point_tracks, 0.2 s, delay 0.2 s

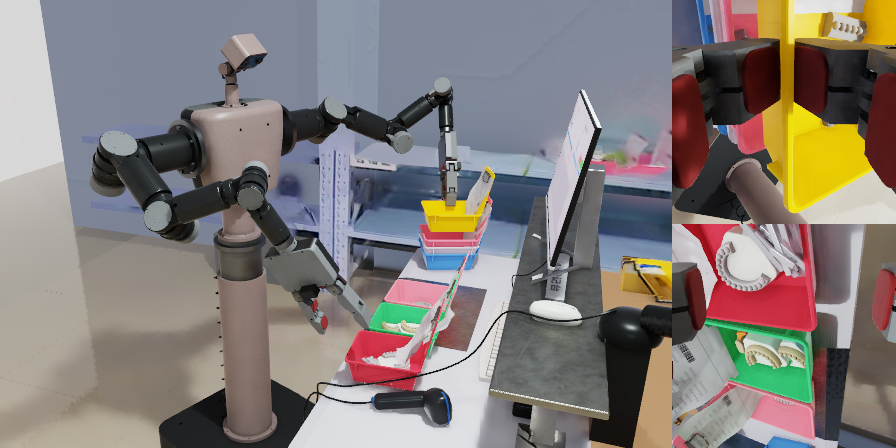R 21 245 1549, 49 73 48, -82 18 55, 106. L 401 -59 2228, 0 97 -23, -2 -23 -97, 9. Base. Head 16 48. Camera 900, 0 -94 -34
0: (320.3, 290.9, 1.491)
1: (366.4, 321.7, 1.514)
2: (324.0, 326.5, 1.584)
10: (448.5, 174.6, 2.256)
11: (450.6, 206.0, 2.214)
12: (449.4, 208.2, 2.243)
base: (0.000, 0.000, 0.000)
head: (0.277, 0.836)

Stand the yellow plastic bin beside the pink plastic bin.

0: (320.4, 290.8, 1.491)
1: (366.5, 321.6, 1.514)
2: (324.2, 326.5, 1.584)
10: (448.2, 176.1, 2.219)
11: (449.9, 208.5, 2.182)
12: (448.7, 210.4, 2.209)
base: (0.000, 0.000, 0.001)
